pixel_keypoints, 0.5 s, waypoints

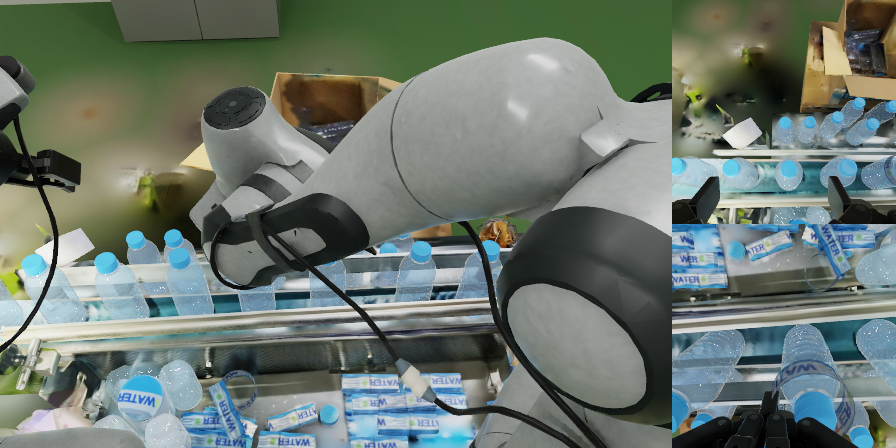R -105 54 881, 1 52 86, -100 -1 2, 1. L -377 -47 683, -5 17 98, 100 -3 5, 90. Camera 1002, 0 -61 -79

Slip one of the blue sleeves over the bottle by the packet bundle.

R427494508445551507424551507
